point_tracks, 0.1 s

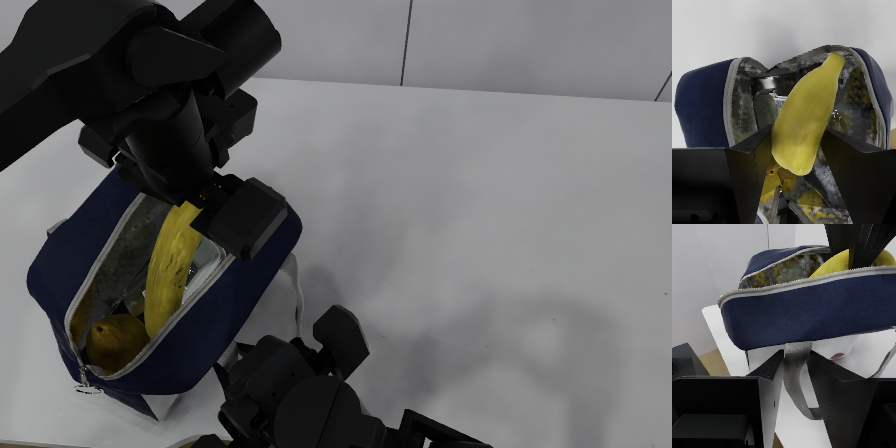R -95 127 551, -69 -32 65, 67 -62 41, 17. L -136 -13 585, -4 40 91, 82 53 -20, 38. Camera 673, 0 -57 -82
0: (319.7, 436.3, 0.474)
1: (216.2, 378.3, 0.544)
2: (246.2, 349.5, 0.559)
10: (169.4, 146.0, 0.475)
11: (219.1, 226.5, 0.579)
12: (172.5, 194.9, 0.590)

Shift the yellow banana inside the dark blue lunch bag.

0: (319.7, 436.3, 0.473)
1: (223.1, 371.5, 0.547)
2: (239.4, 355.9, 0.555)
10: (173.5, 146.8, 0.480)
11: (219.4, 226.0, 0.584)
12: (177.0, 197.1, 0.594)
